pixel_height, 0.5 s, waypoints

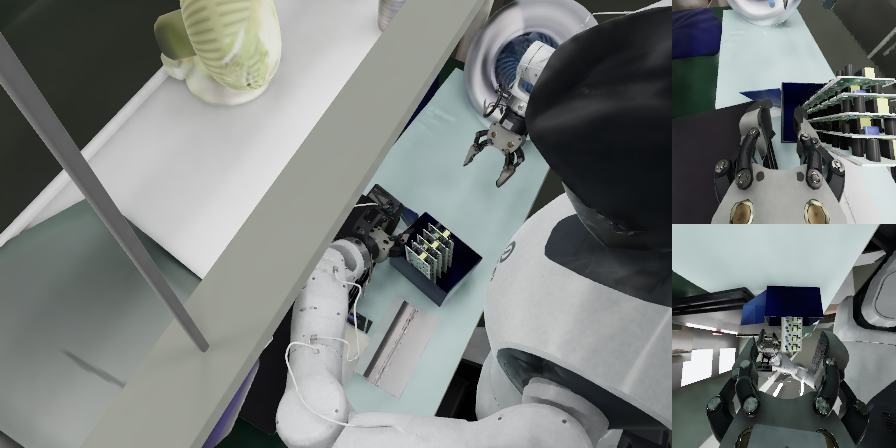R 313 1026 677, -42 75 -51, 77 -1 -64, 79. L 137 1056 564, 66 42 62, 71 -7 -70, 27. Camera 1187, 0 88 48, 100 0 0

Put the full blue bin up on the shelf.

R483175161500500500501 L399237090500500500499
